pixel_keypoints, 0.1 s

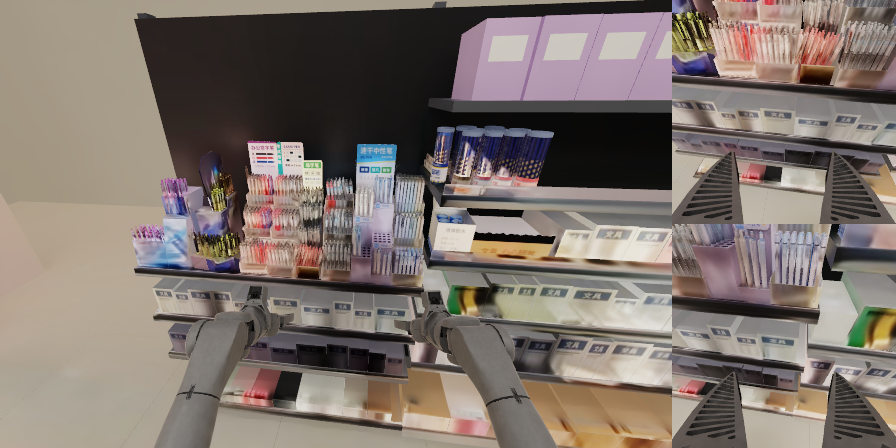R 253 311 854, 1 26 97, 100 -4 0, 119. L -201 292 853, 1 24 97, 100 -1 0, 119. Base. Camera 678, 0 -90 -44

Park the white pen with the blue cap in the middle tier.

R592653500559648500600646500 B509502504
